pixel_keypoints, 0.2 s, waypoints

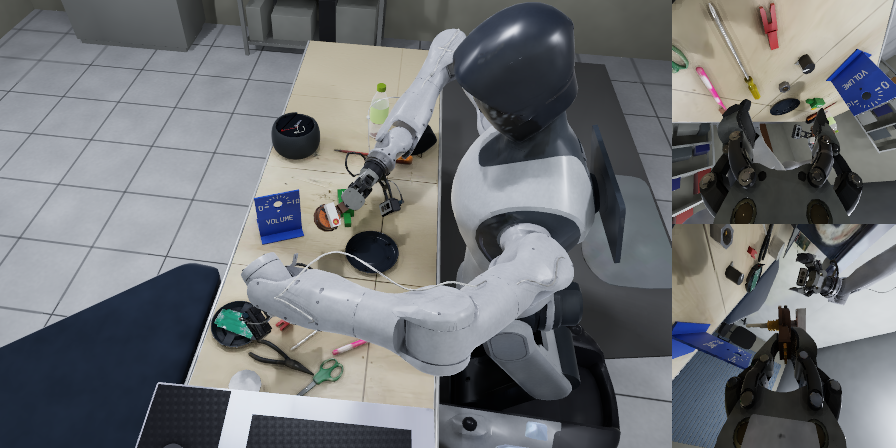R 28 -48 1282, -54 72 -43, 40 -23 -89, 15. L -89 156 1143, 12 19 98, -60 -77 22, 80. Camera 1122, 1 -65 -76

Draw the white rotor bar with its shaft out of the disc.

R539425526522477520526474531 L462568519465542514488589519
